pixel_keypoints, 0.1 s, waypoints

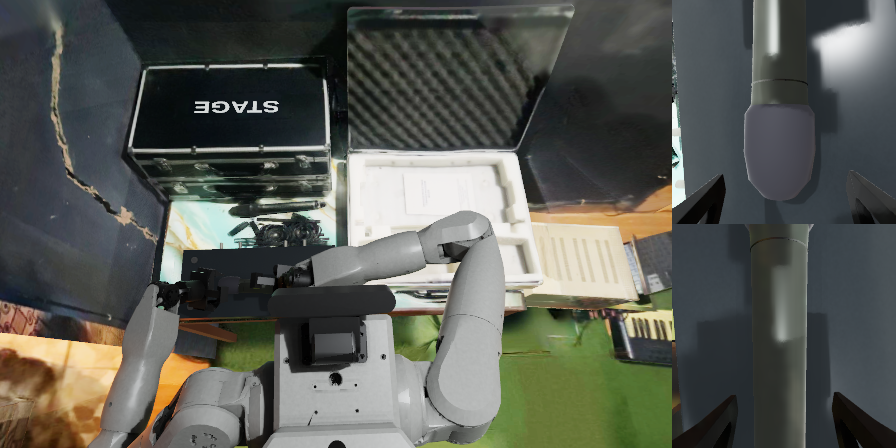R -176 187 1273, -42 19 89, 6 -97 24, 59. L -352 193 1270, 45 5 89, -6 100 -2, 74. Camera 1364, -1 -34 -94

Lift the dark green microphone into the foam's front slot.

R452589521438611519441577518 L362598520390612519391571518
